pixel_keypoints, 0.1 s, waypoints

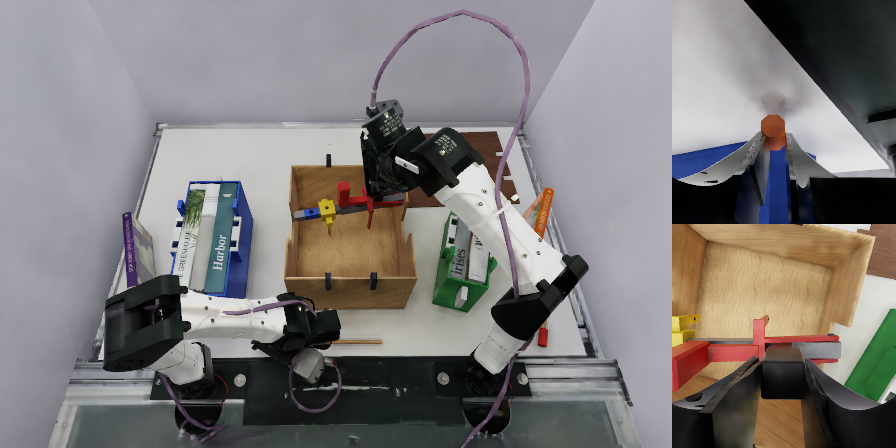R 88 -83 796, -15 -17 97, 98 -17 11, 26. L -163 254 916, -24 39 89, -49 74 -46, 14. Camera 944, 0 -51 -86

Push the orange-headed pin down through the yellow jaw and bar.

R563444498540437500550436497 L429639433428661447432648439
